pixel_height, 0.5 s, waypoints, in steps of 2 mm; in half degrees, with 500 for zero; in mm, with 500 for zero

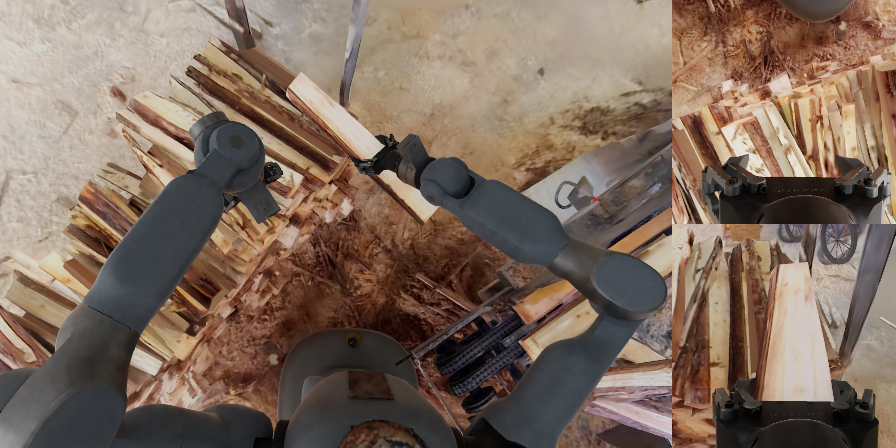R 67 970 430, -53 65 54, 71 0 70, 79. L -173 807 256, -10 98 15, -82 0 -57, 94. Camera 1937, 0 97 23, 100 0 0

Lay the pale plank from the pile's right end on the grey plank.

R414188524502541501459 L253193565500500500501
